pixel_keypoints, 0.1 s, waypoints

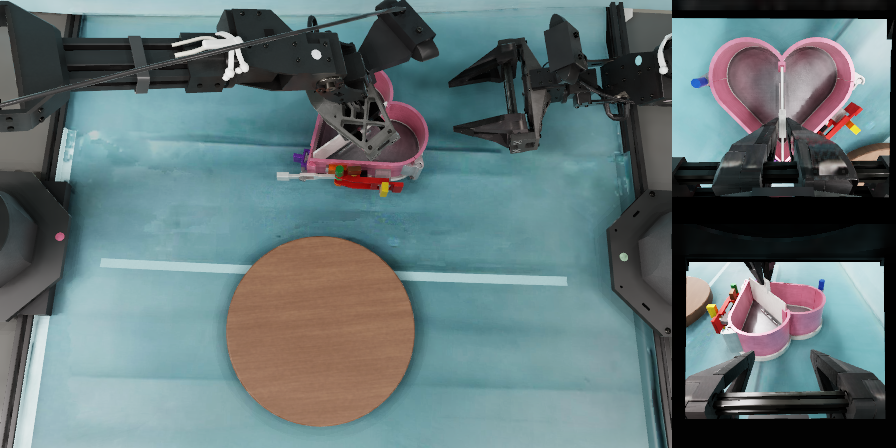R 172 -167 833, -97 11 22, -4 -96 28, 65. L 24 -141 795, 18 10 98, 61 77 -19, 7. Camera 815, 4 -27 -96

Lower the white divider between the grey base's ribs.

R712301500625365498619279500 L501308518520359516512343514
